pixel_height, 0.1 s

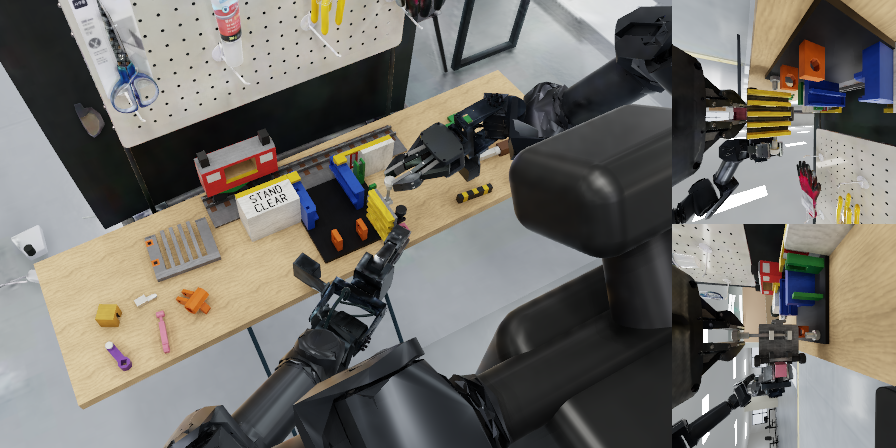R 107 819 657, -85 27 -45, 46 1 -89, 19. L 118 897 580, 53 0 85, 0 -100 0, 20. Camera 1080, 0 83 56, 100 0 0

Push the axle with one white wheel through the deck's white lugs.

R396181253500500499481 L400238183500500500480
